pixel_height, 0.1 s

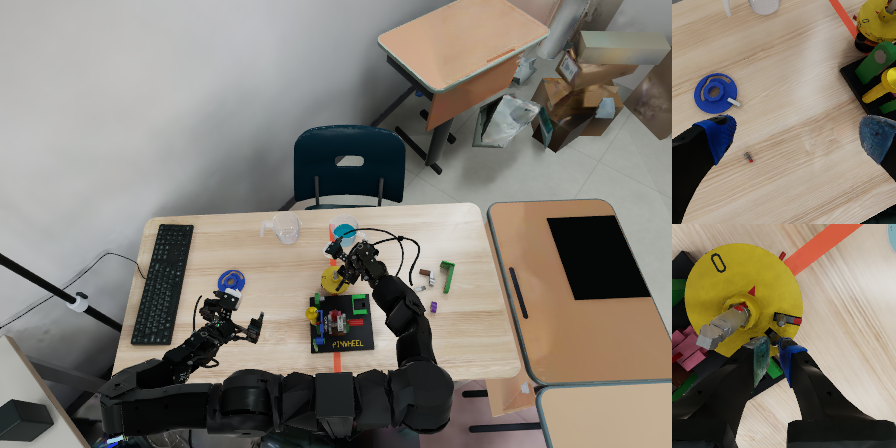R 13 1154 483, -23 97 12, 55 3 83, 6. L -257 1042 344, 29 67 68, 92 1 -40, 91. Camera 1242, -1 87 50, 100 2 0

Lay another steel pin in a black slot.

R345275088499501501494 L246308200500500500501
